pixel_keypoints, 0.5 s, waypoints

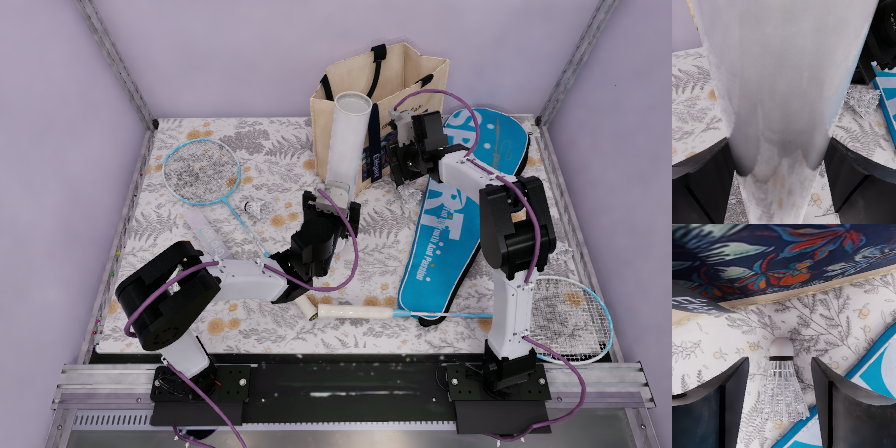R 167 -137 1105, -30 -17 94, 89 -40 21, 51. L 5 -50 941, 25 -80 55, 97 23 -11, 64. Camera 961, -2 -51 -86

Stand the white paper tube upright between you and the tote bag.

R588424500554427501576414499 L488541522512471509493466505
